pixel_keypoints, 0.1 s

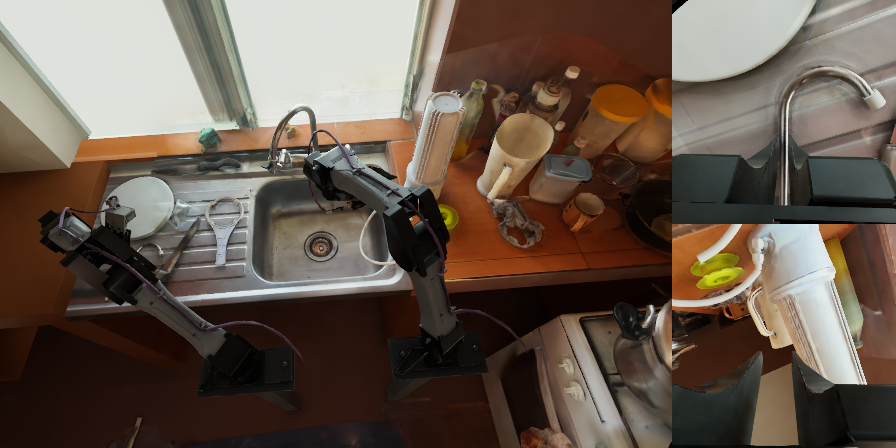R 144 -101 913, 69 -6 72, -24 -96 16, 28. L -596 99 1024, 14 10 98, 97 20 -16, 8. Camera 1085, -2 -52 -86

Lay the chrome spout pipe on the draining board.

R526440500558457500553426501 L262551504305553501287546507
